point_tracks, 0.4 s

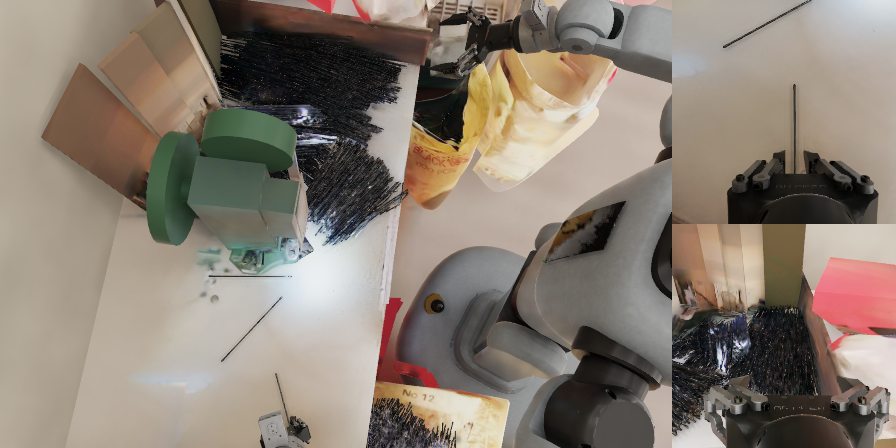R 200 -365 1182, -80 -6 60, 24 -94 23, 102. L -102 401 1177, -8 0 100, 96 -28 7, 22. Camera 1270, 0 -25 -97
0: (489.4, 38.4, 1.110)
1: (427.3, 72.3, 1.168)
2: (439.3, 20.7, 1.196)
10: (285.4, 442.3, 1.057)
11: (295.9, 416.8, 1.178)
12: (276.0, 423.0, 1.175)

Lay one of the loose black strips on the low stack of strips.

10: (286.1, 442.2, 1.064)
11: (296.4, 416.9, 1.185)
12: (276.8, 423.1, 1.182)
